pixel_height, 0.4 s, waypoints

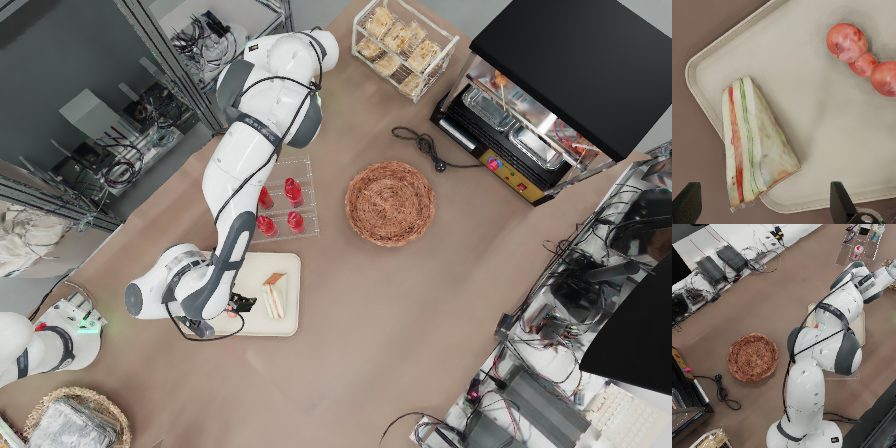R -265 1062 25, 42 90 4, -79 35 50, 84. Camera 1214, 0 98 21, 100 0 0

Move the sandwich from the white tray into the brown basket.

R263289150480451523501
